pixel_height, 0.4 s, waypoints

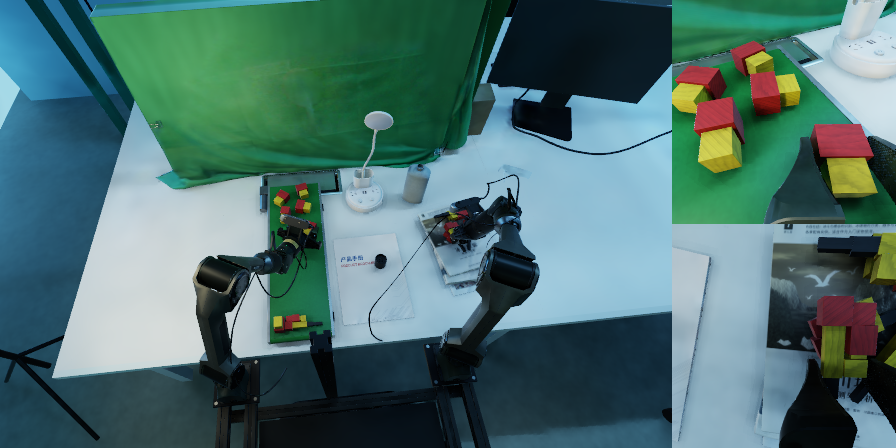R 373 963 544, -20 96 20, 92 12 36, 42. L -108 986 596, 32 50 80, 93 0 -37, 48. Camera 1040, -1 85 53, 100 2 0

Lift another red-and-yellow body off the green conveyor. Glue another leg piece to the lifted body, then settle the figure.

R461237079499500500499 L308228054500500500458
